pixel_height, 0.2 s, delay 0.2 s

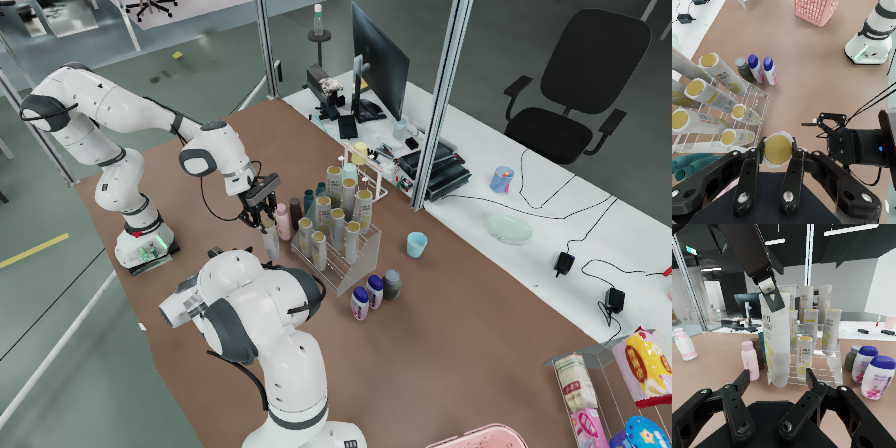R -241 1034 756, 61 23 76, 78 0 -62, 88. L -210 928 795, 33 92 -22, -59 1 -81, 41. Camera 1262, 0 76 65, 100 0 0

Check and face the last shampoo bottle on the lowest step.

R262256228500500500499 L269226337499537501461
